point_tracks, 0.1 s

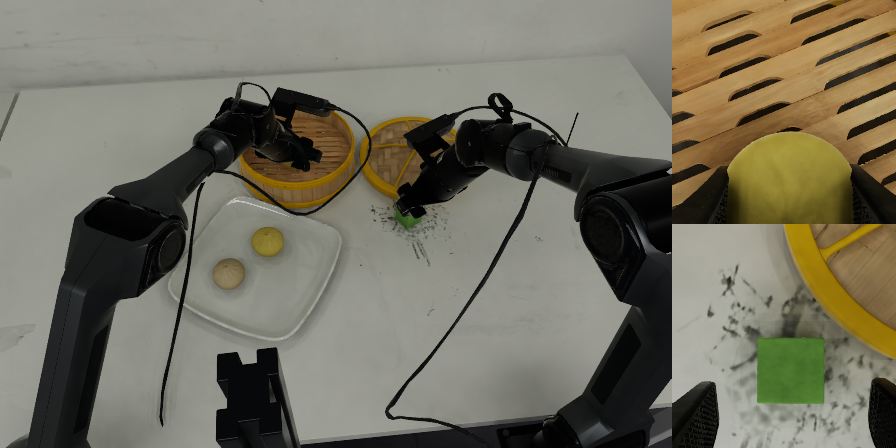R 138 -41 836, -24 29 93, 81 -47 35, 61. L -79 -129 924, 21 9 97, 93 30 -23, 45. Camera 721, 0 -59 -81
0: (451.4, 171.7, 0.724)
1: (400.3, 210.3, 0.821)
2: (436.7, 188.6, 0.850)
10: (271.1, 137.7, 0.807)
11: (309.2, 159.0, 0.917)
12: (277.1, 149.4, 0.932)

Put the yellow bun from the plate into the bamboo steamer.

0: (450.6, 171.3, 0.724)
1: (399.6, 209.6, 0.821)
2: (435.6, 187.9, 0.850)
10: (271.2, 135.5, 0.805)
11: (297.8, 153.0, 0.920)
12: (287.9, 150.0, 0.925)
